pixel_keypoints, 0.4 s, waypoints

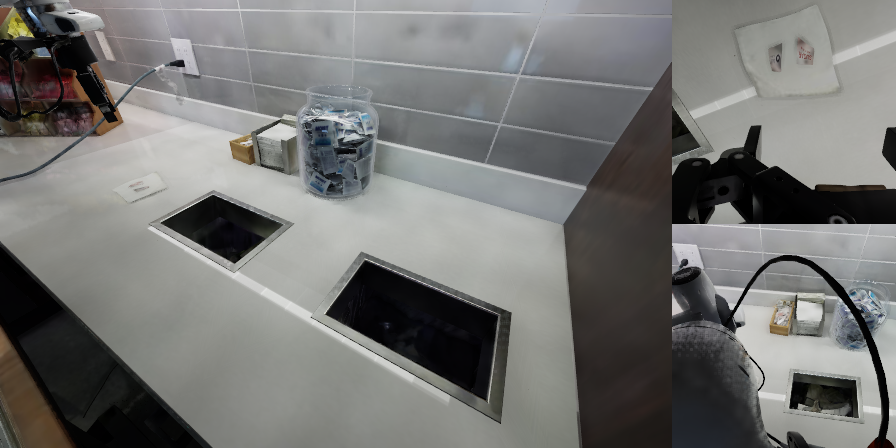R -554 -265 677, 8 75 66, -58 -50 64, 88. Camera 403, 2 -79 -61

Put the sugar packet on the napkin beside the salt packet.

done
